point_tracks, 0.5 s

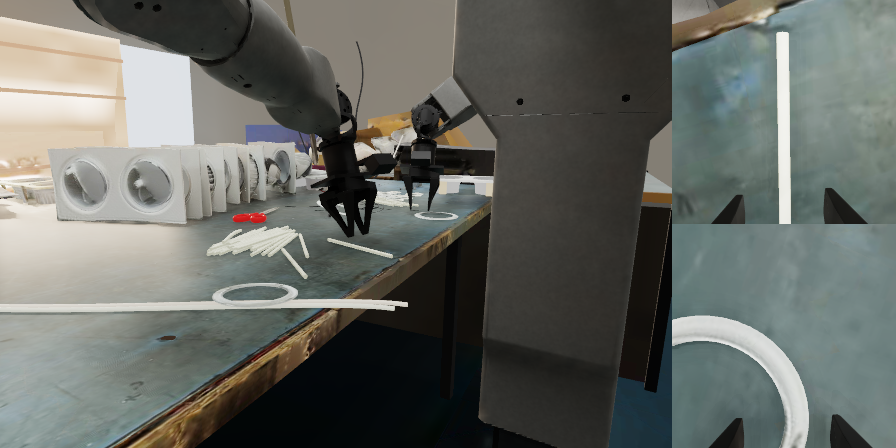R 200 -45 1077, -9 98 -15, -97 -6 23, 39. L 35 8 769, 23 97 -7, -74 13 -66, 35. Camera 196, 0 -98 -20
0: (423.0, 156.6, 1.094)
1: (432.3, 205.7, 1.070)
2: (407.4, 204.5, 1.084)
10: (340.6, 161.1, 0.777)
11: (344.9, 231.0, 0.751)
12: (368.0, 226.7, 0.787)

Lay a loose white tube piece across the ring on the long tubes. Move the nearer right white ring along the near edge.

0: (422.1, 161.3, 1.094)
1: (431.7, 210.5, 1.070)
2: (406.2, 209.3, 1.084)
10: (343.6, 170.5, 0.778)
11: (347.9, 240.9, 0.751)
12: (371.2, 235.9, 0.788)
